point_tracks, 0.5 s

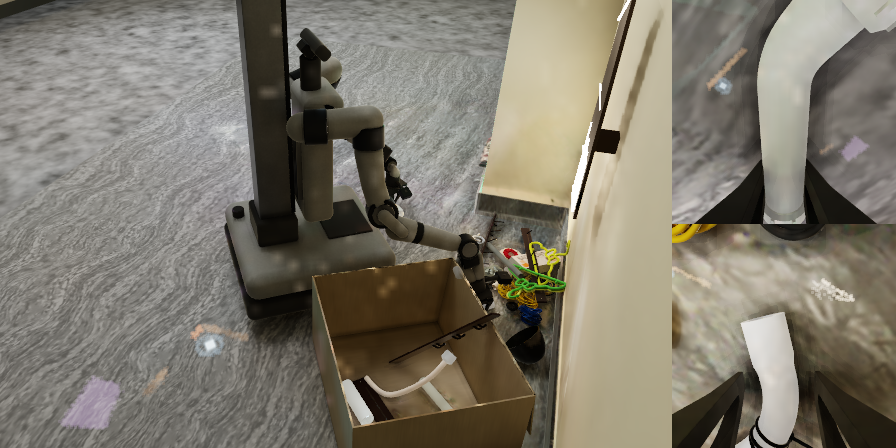R 461 264 1885, 28 76 59, 19 56 -81, 45. L 223 -87 2395, 0 83 56, -87 28 -42, 22. Base. Camera 1297, 0 -83 -56
0: (475.2, 280.5, 1.814)
1: (476.9, 300.1, 1.911)
2: (484.7, 313.8, 1.858)
10: (392.7, 176.7, 2.328)
11: (386.7, 204.0, 2.386)
12: (395.3, 201.3, 2.404)
base: (0.000, 0.000, 0.000)

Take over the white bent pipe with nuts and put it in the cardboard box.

0: (477.7, 258.7, 1.779)
1: (479.6, 277.5, 1.880)
2: (488.2, 291.6, 1.829)
10: (396.2, 162.0, 2.275)
11: (393.4, 190.7, 2.329)
12: (397.4, 189.4, 2.338)
